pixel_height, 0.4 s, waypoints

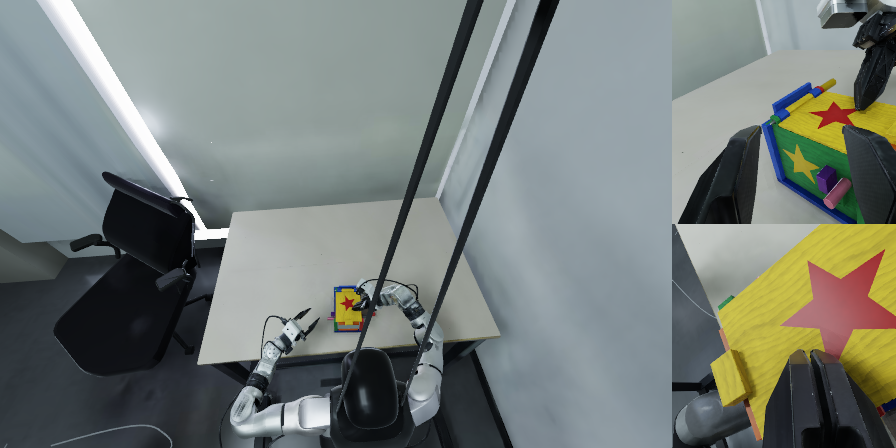R 52 974 409, -76 65 0, 40 47 79, 0. L -95 909 359, 71 0 71, 69 19 -70, 39. Camera 1094, -1 76 65, 100 2 0

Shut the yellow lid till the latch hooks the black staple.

R355308124500500500500 L309315190502507502501
